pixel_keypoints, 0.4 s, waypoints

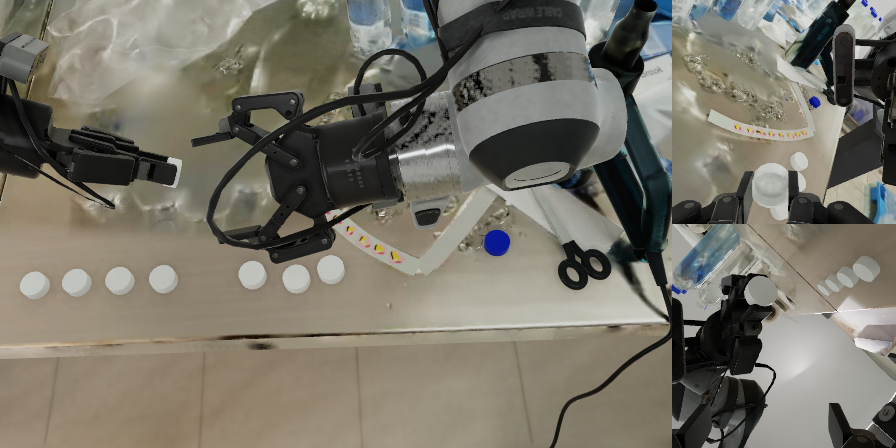R -117 -30 614, -97 17 19, 21 95 23, 87. L -181 -57 706, 91 20 35, 28 33 -90, 29. Camera 700, -10 -47 -88

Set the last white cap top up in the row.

R481453554348373526362541540 L195450471319459436322451403
